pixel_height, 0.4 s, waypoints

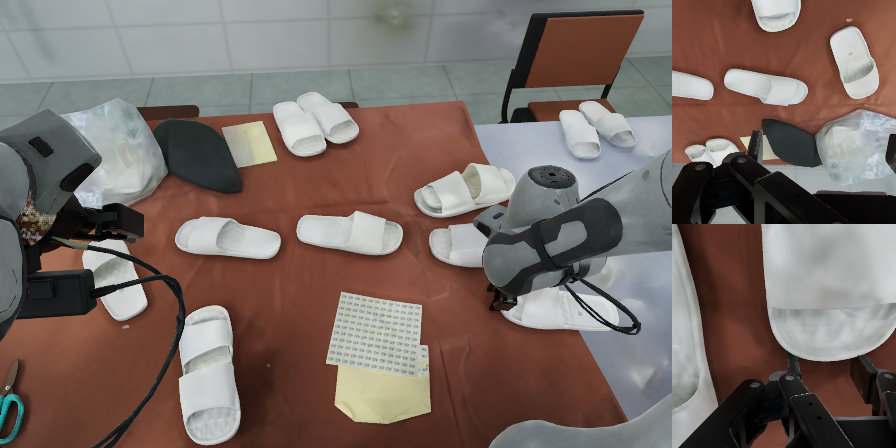R 326 844 537, -1 100 0, -12 0 -99, 42. L -294 452 373, -5 87 49, -100 -1 -8, 87. Camera 860, 0 75 66, 100 0 0

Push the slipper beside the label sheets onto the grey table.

R526303018500499500501
